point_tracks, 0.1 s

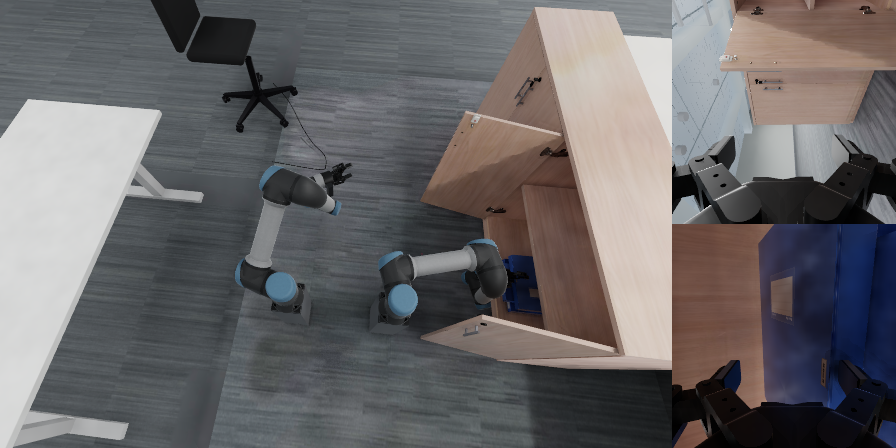R 1032 310 1733, 91 26 32, -40 35 85, 85. L 75 -272 1563, 92 -37 17, 0 42 91, 85. Camera 1855, 0 -42 -91
0: (504.4, 274.9, 1.694)
1: (528.8, 277.4, 1.688)
2: (511.9, 281.1, 1.777)
10: (329.1, 178.3, 1.543)
11: (350.5, 176.0, 1.611)
12: (351.4, 164.1, 1.516)

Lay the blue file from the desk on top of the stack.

0: (503.7, 274.9, 1.694)
1: (528.2, 277.4, 1.688)
2: (511.2, 281.0, 1.777)
10: (329.1, 178.3, 1.542)
11: (350.4, 176.0, 1.611)
12: (351.4, 164.0, 1.515)
